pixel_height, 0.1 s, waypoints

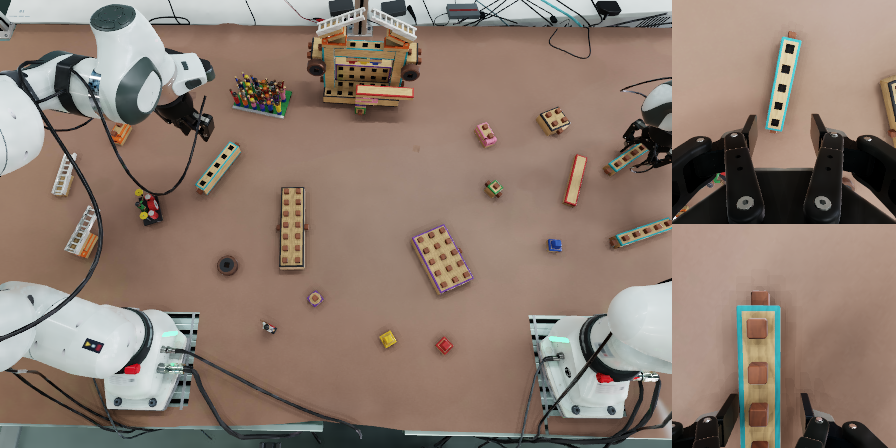R 830 1020 549, 1 100 -1, 54 -1 -84, 56. L -337 835 516, 4 100 2, 94 -3 -35, 49. Camera 1044, -1 95 33, 100 1 0

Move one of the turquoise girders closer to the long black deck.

R630156017499500501499 L196134209500501500501
